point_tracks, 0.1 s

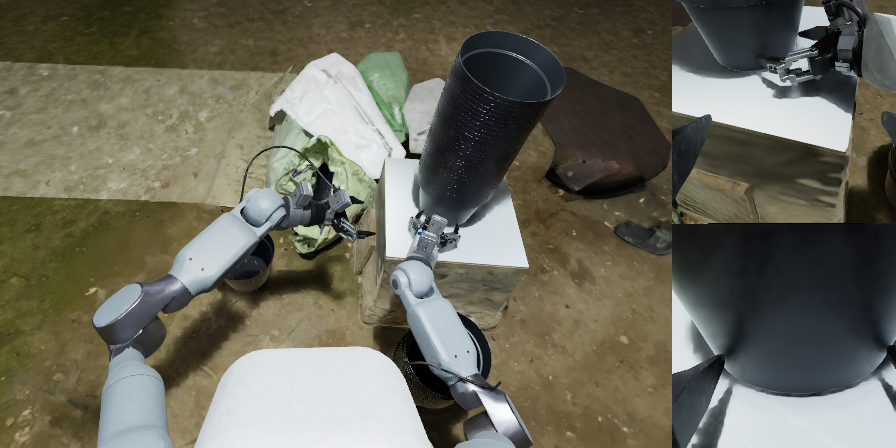R 307 -21 1206, 42 -53 74, 89 38 -24, 101. L 89 -16 1083, 87 6 49, 25 80 -54, 101. Camera 1349, 4 -58 -81
0: (429.7, 239.6, 1.118)
1: (420.7, 209.4, 1.221)
2: (459.8, 224.9, 1.192)
10: (330.2, 214.9, 1.023)
11: (376.8, 236.8, 1.050)
12: (363.1, 200.4, 1.115)

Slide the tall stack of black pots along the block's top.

0: (433.0, 236.3, 1.119)
1: (424.3, 206.1, 1.221)
2: (463.4, 221.9, 1.191)
10: (330.2, 215.0, 1.023)
11: (376.8, 236.8, 1.050)
12: (363.1, 200.4, 1.115)
